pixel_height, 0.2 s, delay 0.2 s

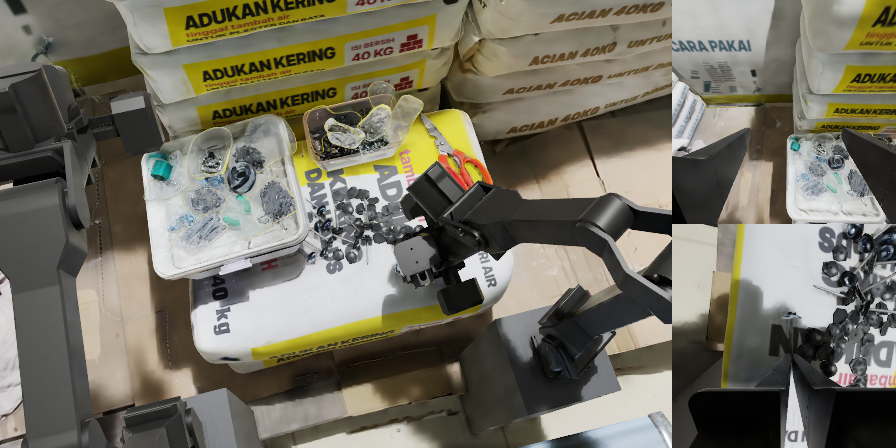R 137 980 320, -26 96 7, -34 -16 93, 0. L -292 648 383, -20 62 76, 97 0 25, 86. Camera 1025, 0 93 36, 100 0 0

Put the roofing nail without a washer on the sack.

R423264028500500500499 L078116376
